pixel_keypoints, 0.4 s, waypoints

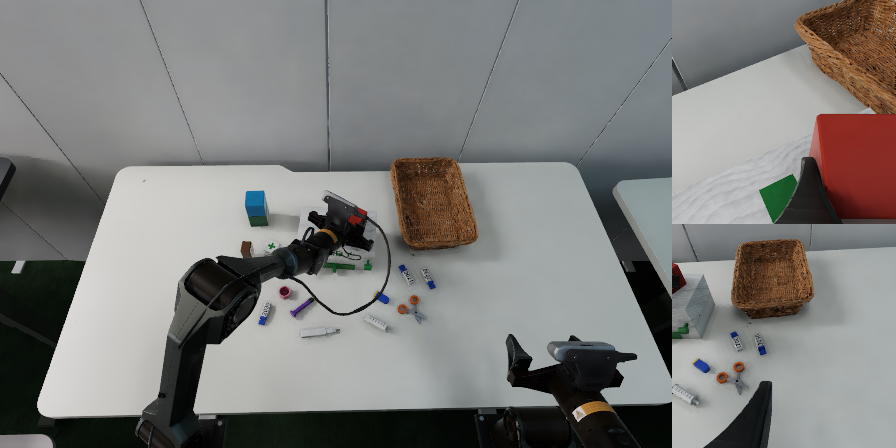R 343 198 684, -3 -45 89, 100 4 5, 98. L 41 -10 1007, 46 -33 82, 85 45 -29, 49. Camera 963, 1 -55 -84

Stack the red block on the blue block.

R747770500672678500739680500 L494521500527502501507486498
